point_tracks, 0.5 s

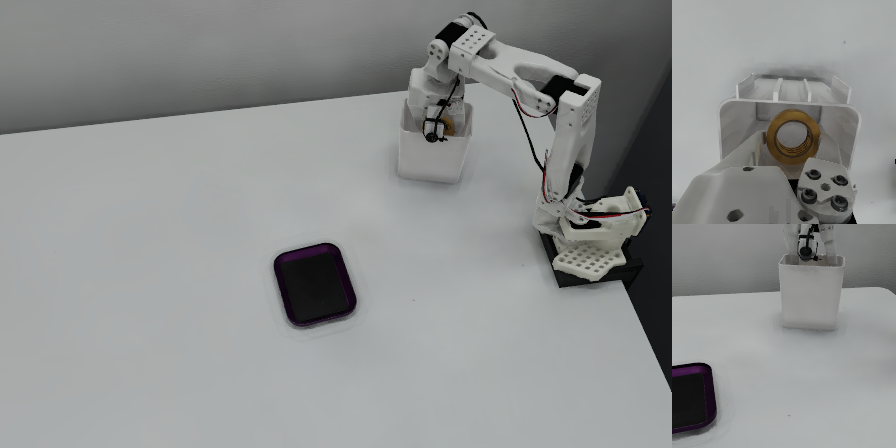R 129 -128 962, -4 52 85, 99 10 -2, 40. Camera 810, 0 -56 -83
0: (449.8, 61.0, 0.860)
1: (411.3, 123.8, 0.963)
2: (457.2, 128.3, 0.961)

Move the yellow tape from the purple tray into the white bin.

0: (448.6, 74.1, 0.877)
1: (416.1, 134.5, 0.980)
2: (449.7, 138.0, 0.980)
